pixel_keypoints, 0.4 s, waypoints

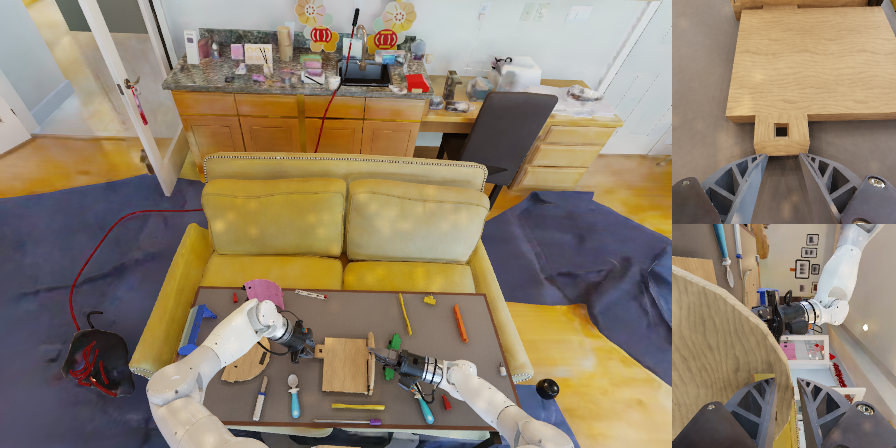R 124 415 1136, -96 -24 18, 3 -67 -74, 14. L -84 447 1237, 55 58 61, -4 74 -67, 25. Camera 1451, 3 -67 -74

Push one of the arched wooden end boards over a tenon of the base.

R571707500535692496536688504 L456669500476699497477677503
